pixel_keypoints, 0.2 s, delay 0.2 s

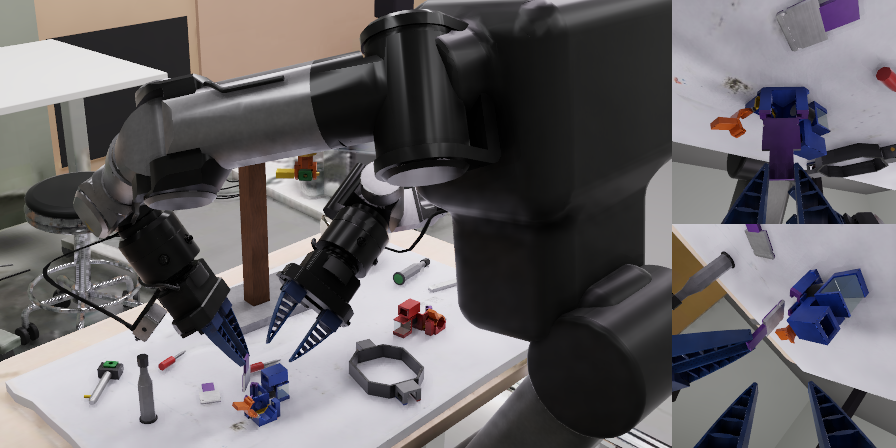R -73 170 1288, -54 75 -40, 75 64 18, 38. L -133 183 1288, 53 82 24, 17 -38 91, 17. Camera 768, 0 -92 -40

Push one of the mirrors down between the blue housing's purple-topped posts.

R494582500432659500465700500 L360596503410690496407701509
